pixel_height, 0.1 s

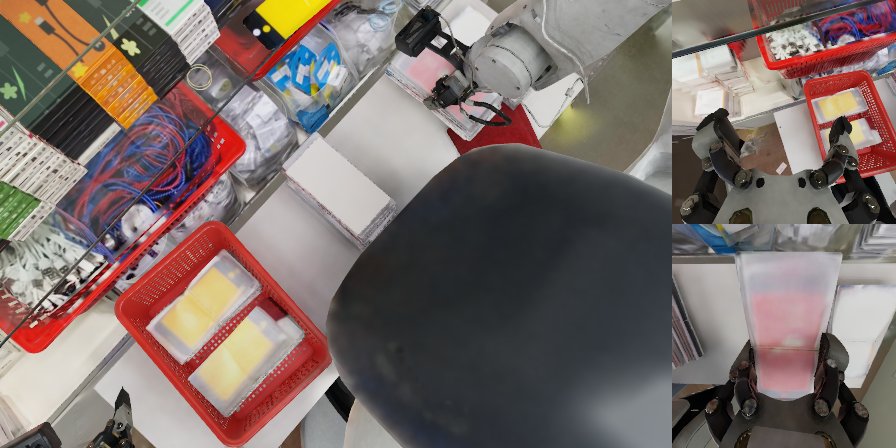R 178 1022 427, -26 94 21, 65 1 76, 81. L -332 875 -85, -42 56 71, 86 -1 52, 120. Camera 1100, 0 98 19, 100 0 0

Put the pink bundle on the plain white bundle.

R462070078501500500459
